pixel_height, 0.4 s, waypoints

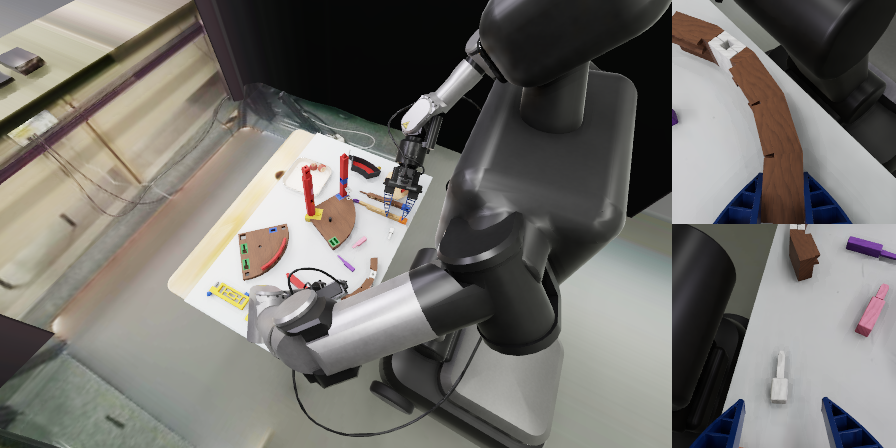R 192 854 546, -23 63 -74, -95 0 30, 45. L 27 888 272, 72 63 29, 38 0 -93, 22. Camera 910, 0 86 51, 100 0 0

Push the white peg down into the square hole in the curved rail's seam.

R396215045500505500501 L346300022500500500478
